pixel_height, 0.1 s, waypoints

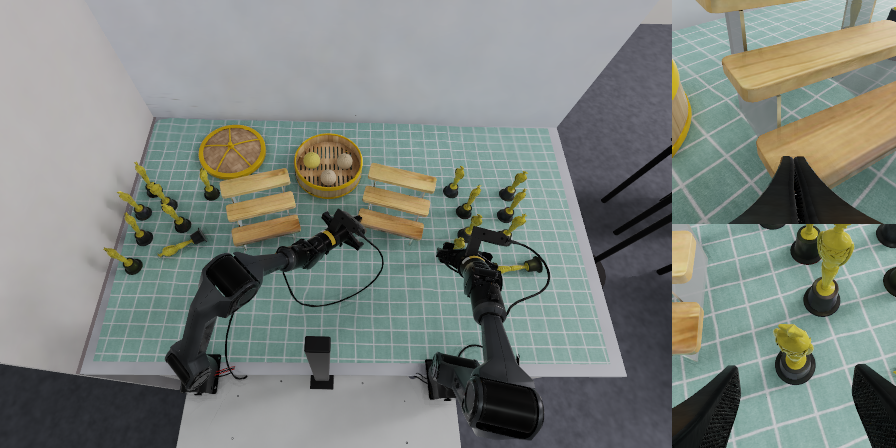R 348 878 375, 19 74 65, 96 0 -28, 67. L 83 949 499, 65 38 66, 71 0 -71, 0. Camera 1022, 2 89 46, 100 -2 0

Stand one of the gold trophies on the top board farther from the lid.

R460245114502500501499 L358222062501500499500
